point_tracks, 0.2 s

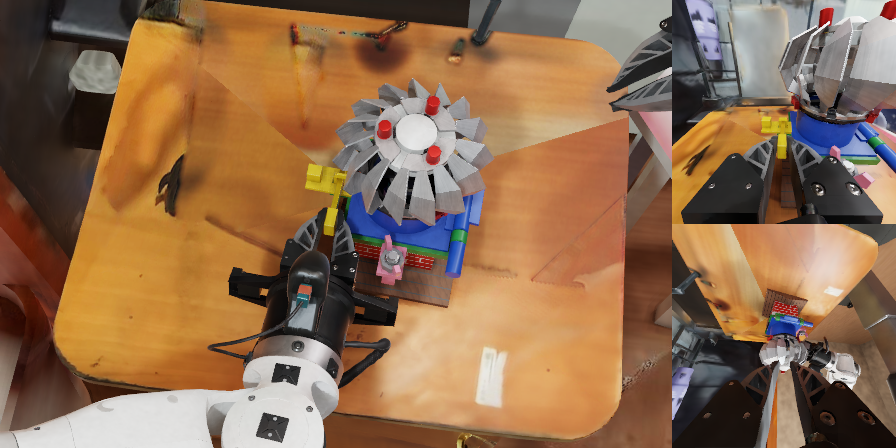R 235 -112 766, -76 33 55, 11 91 -40, 16. L -6 0 883, 19 -72 66, 98 19 -8, 10. Camera 924, 0 -39 -92
0: (775.3, 18.8, 0.699)
1: (619.5, 67.2, 0.773)
2: (629.8, 105.0, 0.759)
10: (302.1, 326.5, 0.803)
11: (345.6, 227.6, 0.882)
12: (314.4, 221.5, 0.884)

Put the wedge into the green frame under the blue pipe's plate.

0: (775.3, 19.0, 0.700)
1: (619.7, 67.7, 0.773)
2: (629.8, 105.0, 0.759)
10: (302.0, 324.6, 0.804)
11: (340.3, 225.3, 0.883)
12: (319.4, 221.2, 0.885)
